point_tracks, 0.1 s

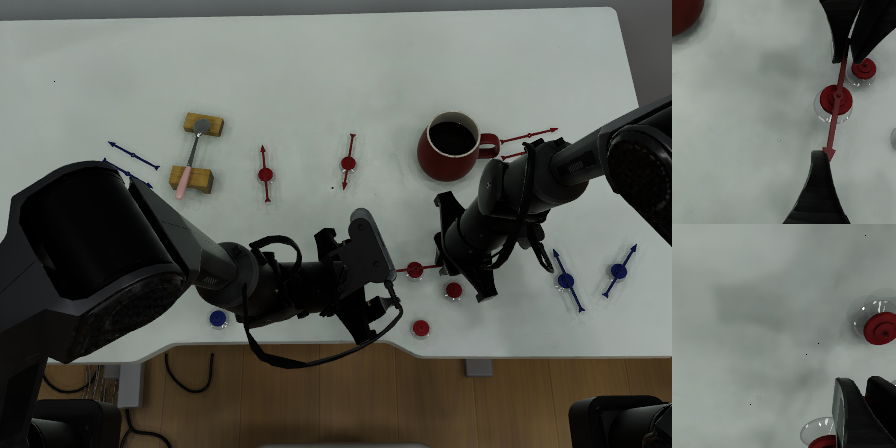R 151 55 826, -16 41 90, 33 88 -34, 9. L 57 74 780, 65 3 76, 35 87 -34, 51. Camera 855, -1 -35 -94
0: (479.9, 229.4, 0.718)
1: (443.2, 255.3, 0.831)
2: (451.4, 274.3, 0.821)
10: (317.8, 286.3, 0.688)
11: (391.3, 307.5, 0.768)
12: (370.2, 257.2, 0.792)

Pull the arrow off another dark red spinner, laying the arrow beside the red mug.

0: (484.0, 235.3, 0.723)
1: (448.5, 263.2, 0.834)
2: (454.2, 276.4, 0.827)
10: (328.0, 287.7, 0.698)
11: (400.8, 310.3, 0.775)
12: (381.3, 259.6, 0.799)
